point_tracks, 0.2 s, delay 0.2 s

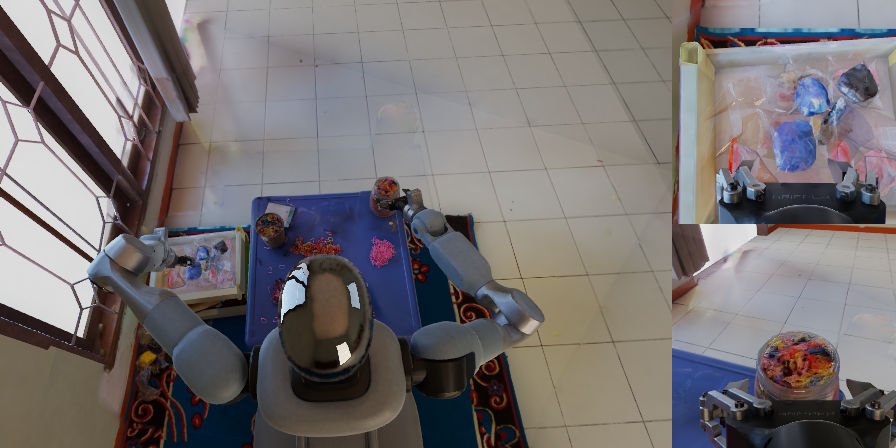R 194 -111 1474, -29 -38 88, 93 -32 17, 104. L -572 160 1522, 0 27 96, 100 -5 2, 76. Camera 1738, -2 -49 -87
0: (403.3, 204.8, 1.369)
1: (373.5, 198.8, 1.464)
2: (404.2, 188.5, 1.485)
10: (172.4, 260.5, 1.406)
11: (197.4, 265.7, 1.522)
12: (172.0, 266.9, 1.521)

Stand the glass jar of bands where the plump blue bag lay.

0: (400.5, 199.7, 1.382)
1: (371.2, 194.0, 1.477)
2: (401.7, 183.9, 1.498)
10: (167.0, 260.6, 1.352)
11: (193.8, 265.8, 1.468)
12: (167.3, 267.2, 1.467)
